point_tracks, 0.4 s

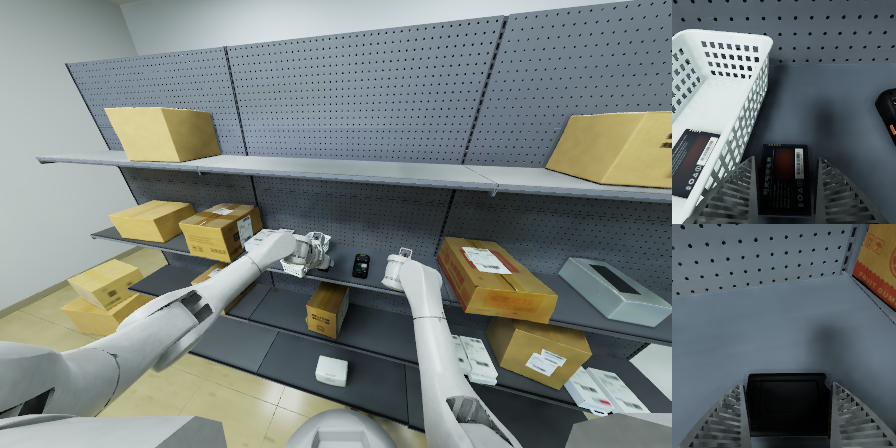R 276 233 793, 33 32 89, 89 21 -41, 80. L -50 182 880, 19 32 93, 96 13 -24, 57. Base. Camera 592, 0 -89 -46
0: (400.5, 277.3, 0.687)
1: (389.5, 275.5, 0.814)
2: (413.9, 283.3, 0.773)
10: (318.2, 259.2, 0.769)
11: (333.2, 264.4, 0.871)
12: (317.7, 261.4, 0.889)
base: (0.000, 0.000, 0.000)

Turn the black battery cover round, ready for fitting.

0: (403.2, 271.5, 0.672)
1: (389.9, 270.9, 0.796)
2: (411.9, 276.3, 0.769)
10: (318.1, 259.3, 0.768)
11: (333.3, 264.4, 0.870)
12: (317.6, 261.4, 0.889)
